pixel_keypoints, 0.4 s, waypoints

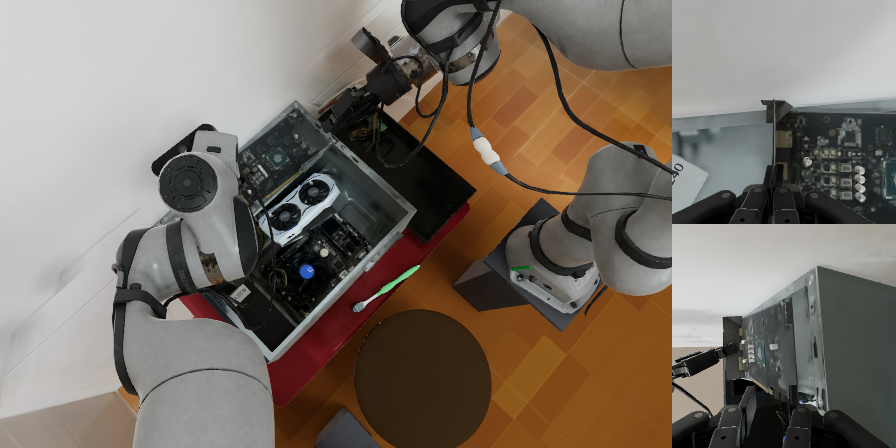R -10 -197 846, -76 51 39, 41 -9 91, 32. L -216 -69 841, -12 -7 99, 78 -63 5, 3. Camera 997, 0 -26 -97

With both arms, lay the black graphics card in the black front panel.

R536306507486359510494364503 L376461495393450494387458497
